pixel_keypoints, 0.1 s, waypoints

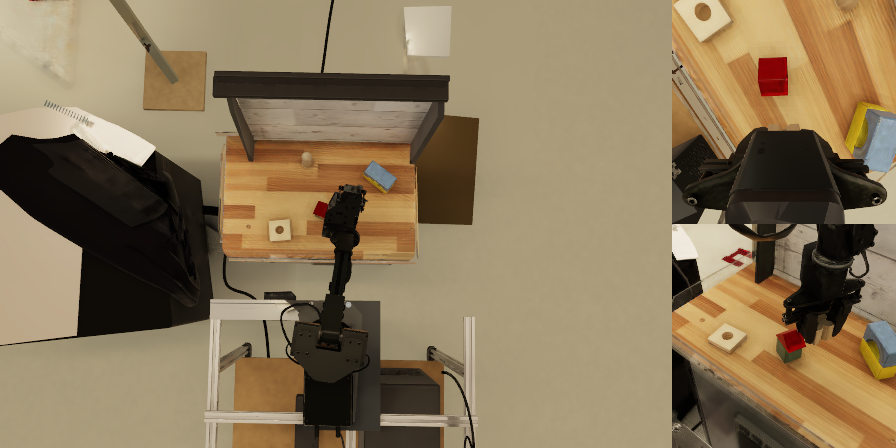R 23 -20 1200, -1 10 100, 46 -88 9, 25. Camera 1287, 0 -11 -99

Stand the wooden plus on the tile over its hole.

R495478501492502501499478500
